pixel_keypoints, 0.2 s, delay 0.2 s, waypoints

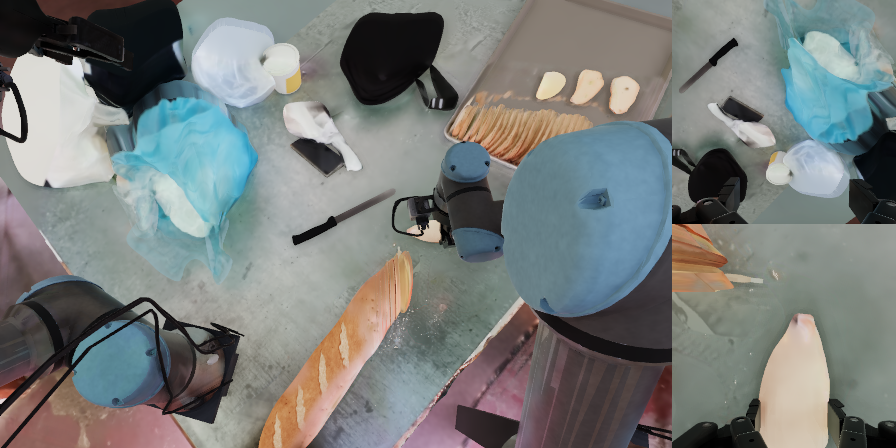R 254 14 921, 12 38 92, -12 -91 39, 57. L -315 -220 514, 19 -8 98, -97 -14 18, 88. Camera 892, -11 -38 -92

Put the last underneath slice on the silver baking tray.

R614469465610522471603482469
